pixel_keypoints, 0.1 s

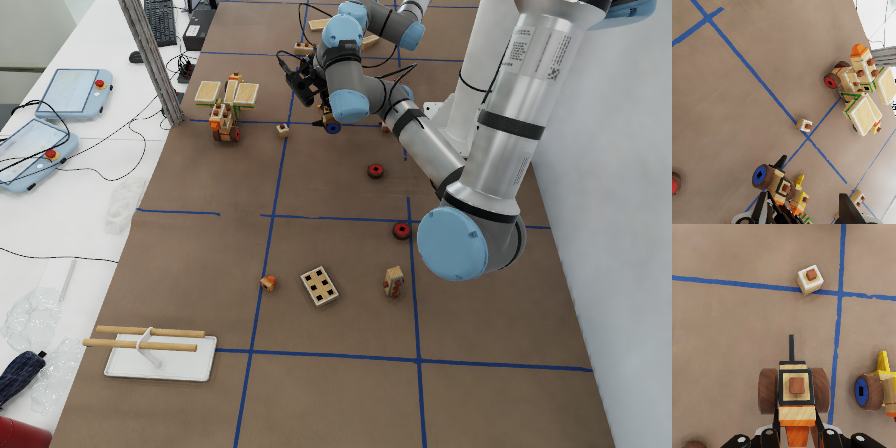R 10 -356 1334, -10 59 80, -6 -81 58, 31. L -54 -342 1125, -24 9 97, -61 -79 -8, 65. Camera 1007, 0 -58 -82

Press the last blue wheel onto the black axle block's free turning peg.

R505298517503347525503340511 L489279500469286500490329500
